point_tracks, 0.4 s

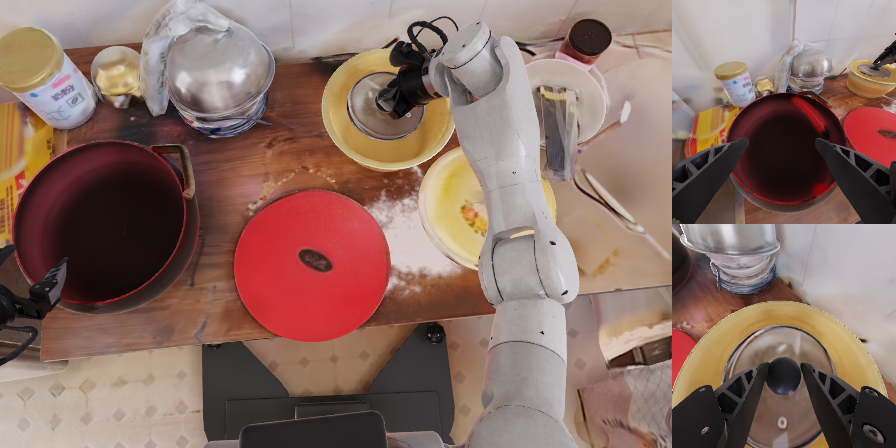R 99 -242 1009, -49 -3 87, 52 -81 27, 40. L -459 55 814, 20 -56 80, 97 24 -7, 82. Camera 1032, 0 -30 -96
0: (428.6, 83.1, 0.904)
1: (380.3, 108.0, 1.001)
2: (395.8, 84.5, 1.017)
10: (-23.0, 314.7, 0.717)
11: (66.4, 268.2, 0.810)
12: (4.2, 251.7, 0.817)

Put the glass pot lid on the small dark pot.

0: (431.1, 73.9, 0.879)
1: (386.7, 91.9, 0.981)
2: (392.0, 83.8, 0.986)
